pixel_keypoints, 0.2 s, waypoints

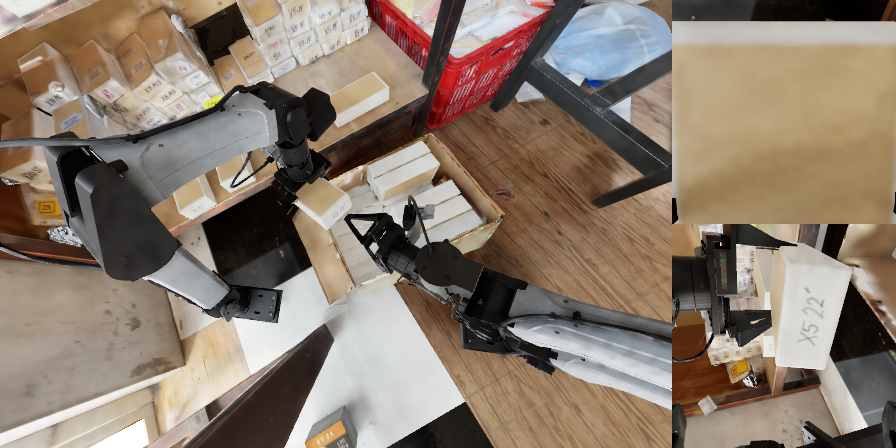R 48 14 442, -70 -44 56, 37 45 81, 98. L -76 -94 558, 2 31 95, 68 -70 21, 84. Camera 567, -15 -30 -94

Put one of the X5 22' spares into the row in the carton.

R576558500514489493531528505 L455402423480426431460462450
